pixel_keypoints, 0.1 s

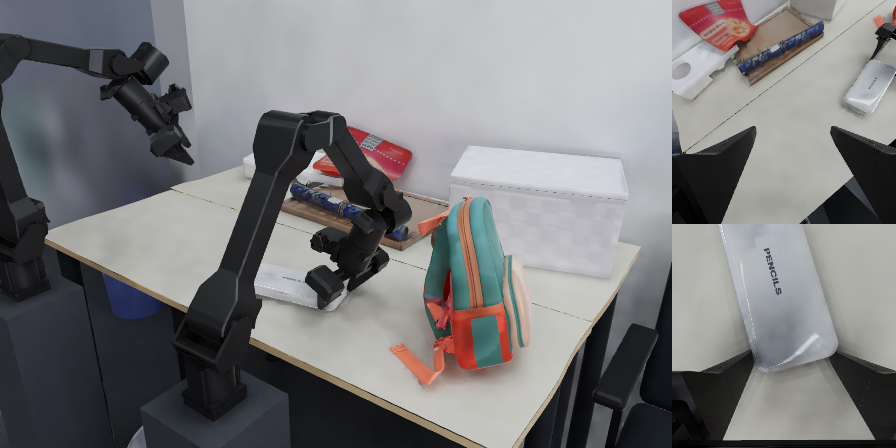R 1 136 1152, -33 75 58, 62 -29 73, 83. L -316 -154 1283, 55 62 56, 27 51 -82, 86. Camera 601, 0 -92 -40

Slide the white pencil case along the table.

R523539500485621503516593498 L315337506354417501355384506
